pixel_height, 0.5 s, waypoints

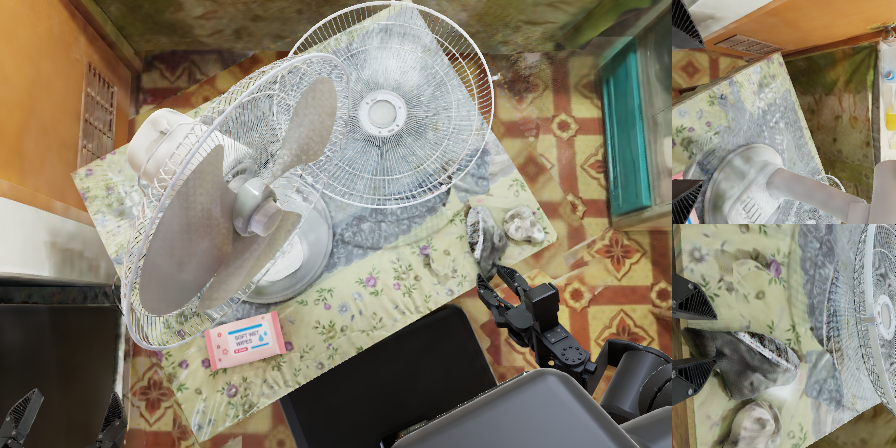R 305 1027 67, -29 71 64, 91 0 42, 35. L -365 791 -104, 3 59 81, 100 0 -4, 108. Camera 1047, 0 99 16, 100 0 0

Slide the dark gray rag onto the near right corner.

R494275020500500500513 L080383263500501501461
